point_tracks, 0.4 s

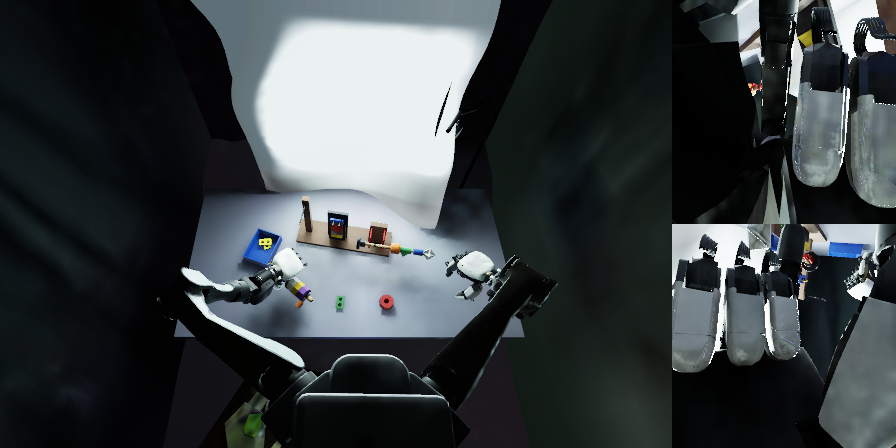R 380 191 1199, -72 51 47, 36 86 -37, 56, tips 42 117 75, 45 35 81, 22 79 11, 36 77 -2, 48 77 -19. L -177 182 1286, 2 54 84, 67 -63 38, 24, tips 20 -98 80, 21 -47 81, 16 -73 18, 32 -72 8, 49 -71 -4. Camera 1248, 0 -51 -86
0: (488.9, 266.8, 1.143)
1: (449.1, 272.9, 1.213)
2: (460.4, 294.7, 1.185)
3: (0.042, 0.117, 0.075)
4: (0.045, 0.035, 0.081)
5: (0.022, 0.079, 0.011)
6: (0.036, 0.077, -0.002)
7: (0.048, 0.077, -0.019)
10: (279.4, 261.1, 1.185)
11: (289.2, 272.5, 1.294)
12: (279.8, 281.3, 1.277)
13: (0.020, -0.098, 0.080)
14: (0.021, -0.047, 0.081)
15: (0.016, -0.073, 0.018)
16: (0.032, -0.072, 0.008)
17: (0.049, -0.071, -0.004)

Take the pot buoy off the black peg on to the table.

0: (488.9, 266.8, 1.143)
1: (448.8, 272.3, 1.214)
2: (460.6, 295.2, 1.184)
10: (282.0, 265.0, 1.198)
11: (289.1, 276.7, 1.307)
12: (282.7, 282.1, 1.296)
